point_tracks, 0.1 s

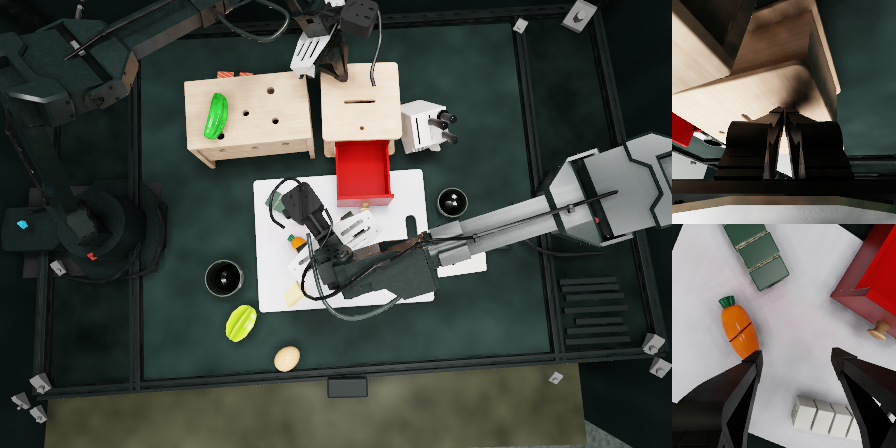R -13 21 645, -14 -20 97, 82 -57 0, 55. L 11 -275 669, 46 41 78, 37 -89 25, 0. Camera 734, 0 -14 -99
0: (339.1, 255.4, 0.528)
1: (311.6, 248.1, 0.645)
2: (346.2, 224.0, 0.645)
10: (307.7, 18.8, 0.575)
11: (343.9, 70.4, 0.672)
12: (339.9, 79.0, 0.667)

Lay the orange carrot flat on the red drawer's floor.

0: (322.1, 250.9, 0.521)
1: (299.4, 255.4, 0.637)
2: (330.8, 226.2, 0.641)
10: (308.2, 24.0, 0.585)
11: (342.3, 74.9, 0.683)
12: (338.4, 83.3, 0.677)
